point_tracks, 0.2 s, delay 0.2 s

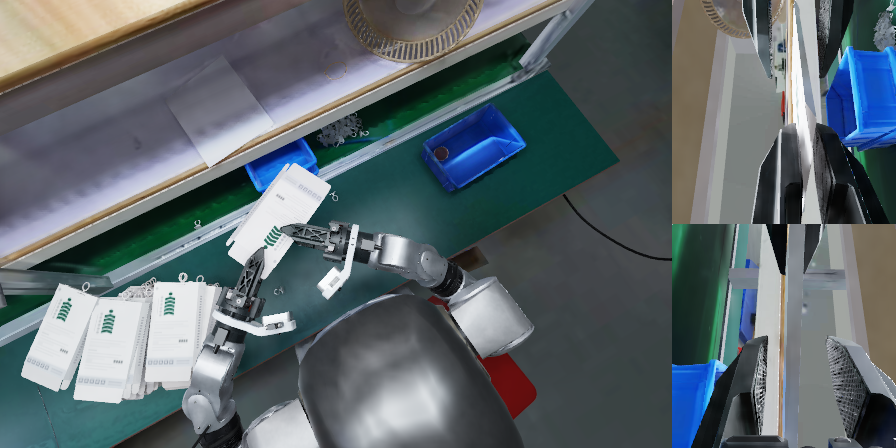R -75 14 499, -98 -20 6, -1 -23 -97, 31. L -114 50 494, 33 -92 23, 0 24 97, 6. Camera 717, 0 -22 -97
0: (363.2, 247.8, 0.492)
1: (291.6, 235.8, 0.524)
2: (286.6, 229.3, 0.474)
10: (233.3, 331.1, 0.466)
11: (265.6, 256.6, 0.506)
12: (261.9, 254.3, 0.481)

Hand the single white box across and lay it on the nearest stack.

0: (368.8, 247.8, 0.492)
1: (297.0, 235.6, 0.525)
2: (292.4, 228.9, 0.474)
10: (232.3, 330.9, 0.466)
11: (263.6, 255.9, 0.503)
12: (260.6, 254.1, 0.483)
